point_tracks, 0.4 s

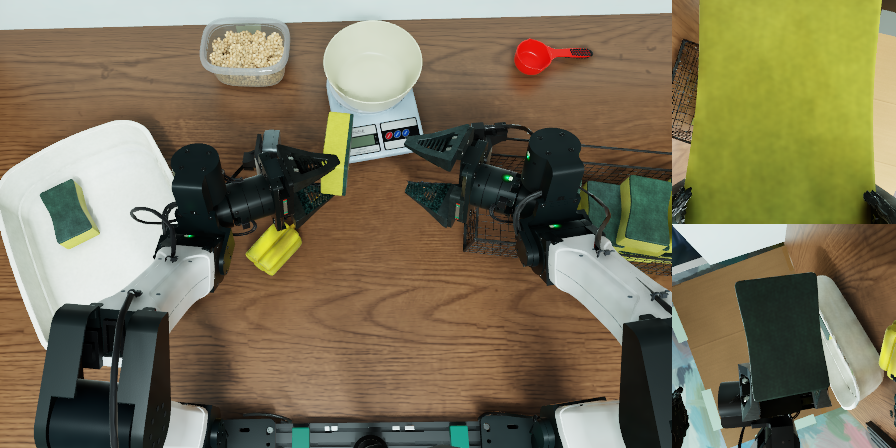R 109 -79 780, -88 -30 36, 11 60 79, 90. L -11 -66 786, 93 -30 23, 3 -54 -84, 56. Camera 915, -4 -34 -94
0: (501.3, 191.4, 0.738)
1: (414.9, 137.9, 0.737)
2: (415.2, 192.5, 0.824)
10: (244.9, 201.3, 0.759)
11: (328.8, 158.4, 0.755)
12: (327.8, 192.2, 0.818)

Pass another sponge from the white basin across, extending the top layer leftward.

0: (497.4, 199.1, 0.748)
1: (413.7, 143.7, 0.752)
2: (410.9, 203.9, 0.831)
10: (263.9, 201.6, 0.771)
11: (348.5, 164.2, 0.759)
12: (350.7, 203.3, 0.811)
